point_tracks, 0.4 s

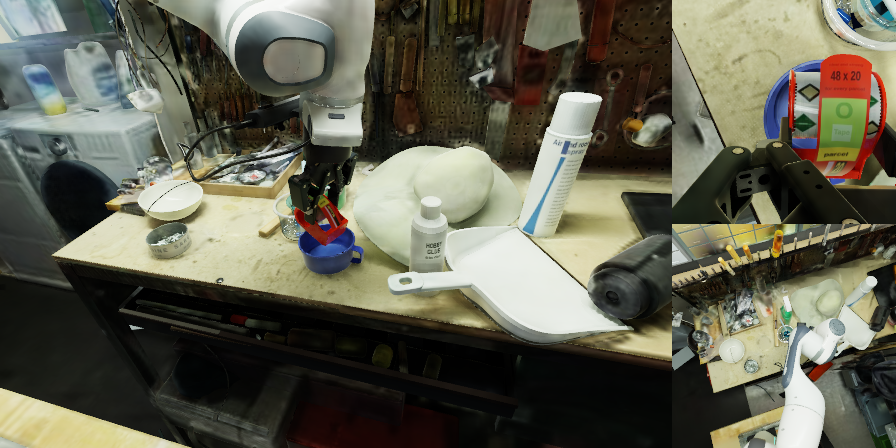R -26 -23 610, -10 75 65, 64 -46 62, 56. Camera 425, -8 -83 -55
0: (326.8, 149.4, 0.532)
1: (306.3, 220.7, 0.586)
2: (335.2, 201.8, 0.633)

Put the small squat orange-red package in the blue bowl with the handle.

0: (328.8, 168.5, 0.551)
1: (317.7, 230.4, 0.619)
2: (330.8, 221.0, 0.641)
